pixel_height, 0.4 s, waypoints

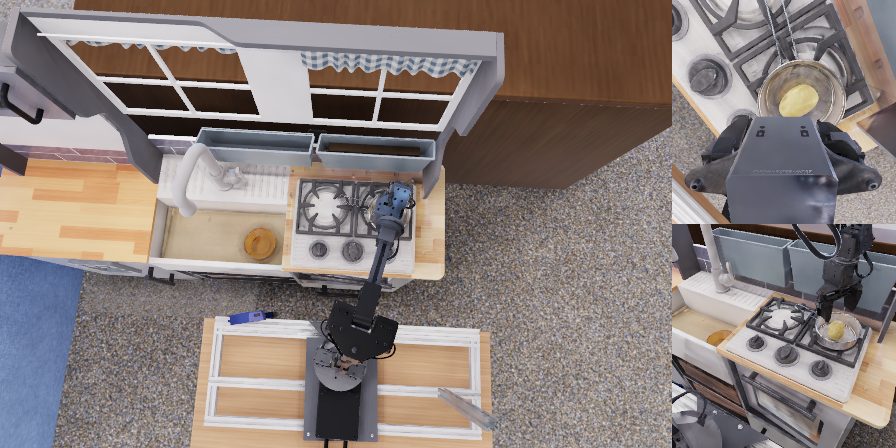R 119 935 231, 1 100 1, 55 -1 83, 55. Camera 1045, 0 98 22, 100 0 0

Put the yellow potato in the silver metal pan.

R391215112498500501501
